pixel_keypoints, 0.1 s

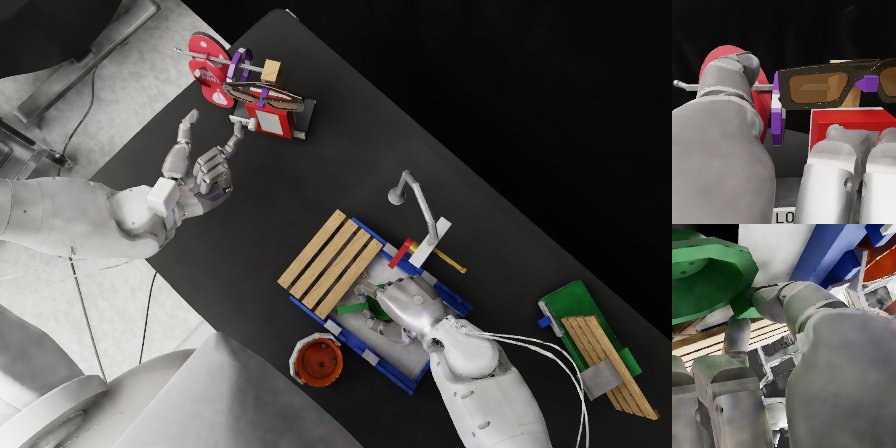R 50 151 922, -55 15 82, 18 98 -6, 11, tips -38 -89 191, -35 -106 191, -19 -80 96, 0 -82 92, 20 -87 81. L -203 -172 858, 35 -90 -26, 77 12 62, 69, tips -52 63 200, -51 142 200, -17 78 100, 1 80 93, 21 83 84. Camera 998, 0 -21 -98

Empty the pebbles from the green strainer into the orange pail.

R569620505526615504528631505t500500500i500499500l500500500 L363446500406359502357340498t500501500i500499500r500500500
